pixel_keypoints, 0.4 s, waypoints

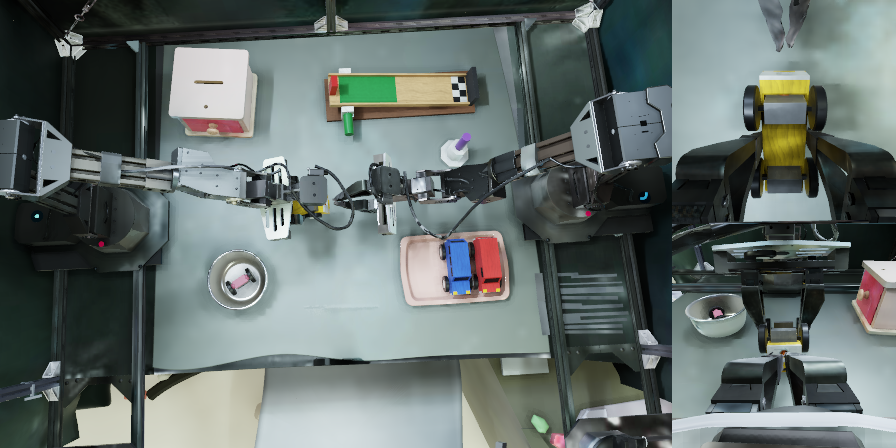R 5 -44 948, -94 11 33, -5 -98 17, 0. L -73 -35 979, 42 13 90, 6 98 -17, 36. Camera 1029, 0 -18 -98

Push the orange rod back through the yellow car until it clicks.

R561455505501475504500460504 L432458501465482504464467498
